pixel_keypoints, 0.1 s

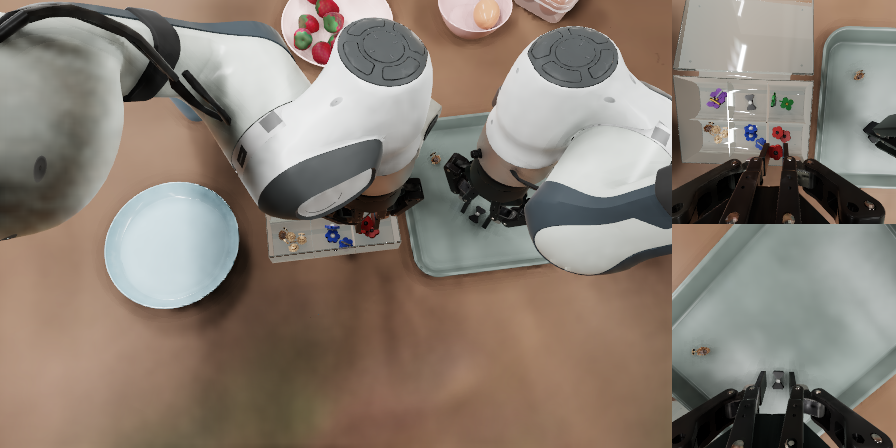R 204 -18 793, 1 37 93, 80 56 -22, 32. L 40 -5 740, 2 36 93, 99 -15 4, 20. Camera 750, -1 -36 -93

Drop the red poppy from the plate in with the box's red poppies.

R664426497626465498659498497 L536444529540498524524501525
